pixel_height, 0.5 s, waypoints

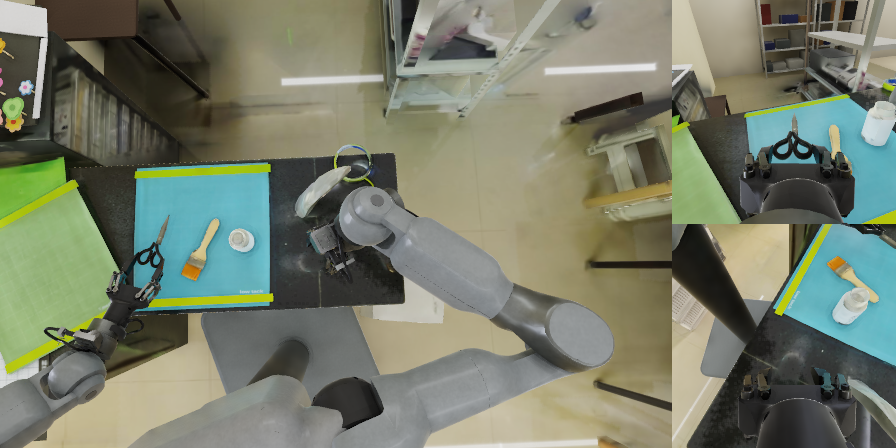R -46 984 50, -32 93 -19, -50 1 87, 62. L -438 1012 46, 22 48 85, 97 0 -25, 62. Camera 1088, 0 99 13, 100 0 0

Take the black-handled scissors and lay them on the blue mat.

R339245090497522509501 L146261035504492500484
